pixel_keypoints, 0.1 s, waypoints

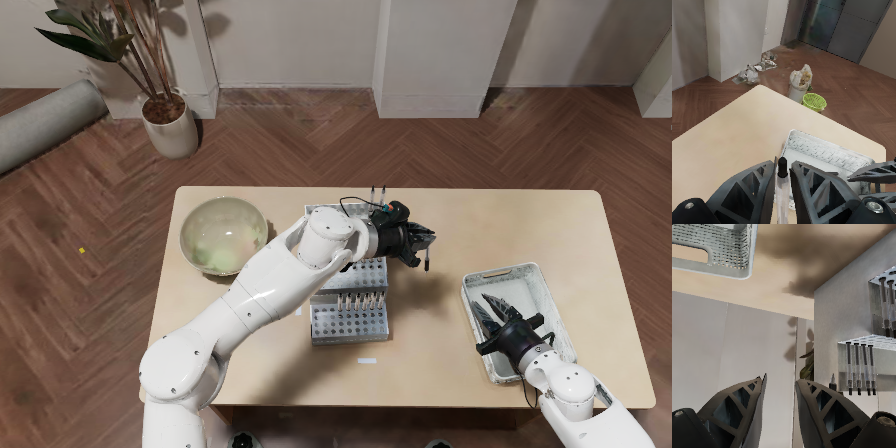R 303 160 1150, -38 -51 77, -90 39 -19, 21. L 182 25 1098, 82 -2 57, 45 64 -62, 9. Camera 1300, 0 -50 -87

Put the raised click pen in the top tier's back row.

R689672505662610507643624506 L536513498585514502580503496
